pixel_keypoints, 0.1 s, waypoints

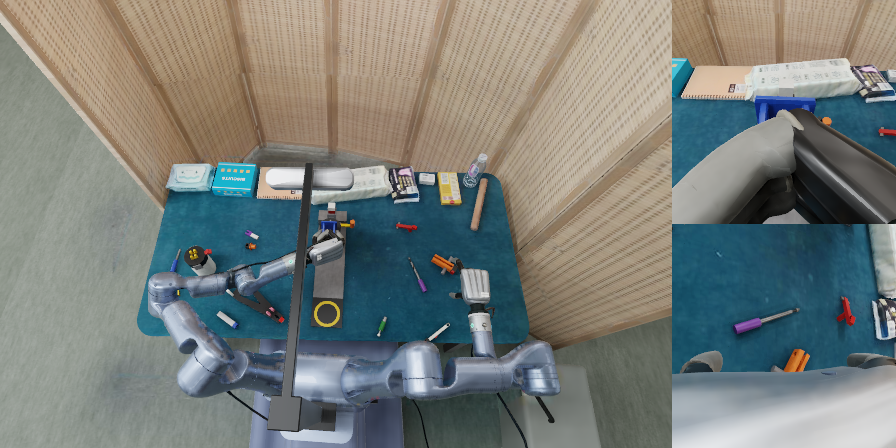R 376 172 1181, -38 -5 92, 4 -100 -3, 96, tips -13 75 142, -19 157 146, -29 85 92, -45 83 82, -60 78 70. L -23 28 1182, 3 -52 86, 100 1 -3, 38, tips -2 90 120, 16 122 145, 19 65 66, 34 65 59, 50 71 53. Camera 1322, 0 -46 -89

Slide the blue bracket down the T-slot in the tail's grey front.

L491548509496514509490515508t500500500i500500500l500500500
